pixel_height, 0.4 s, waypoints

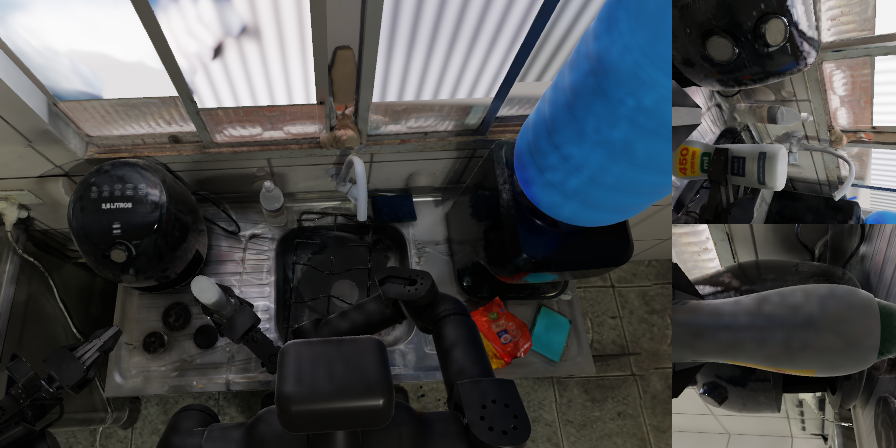R -284 1032 229, -74 0 68, -68 0 -74, 36. L -454 948 131, 61 26 74, 77 0 -64, 0. Camera 1211, 0 93 36, 100 0 0

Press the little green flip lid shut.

R214298162500499500464 L113334264500500500500
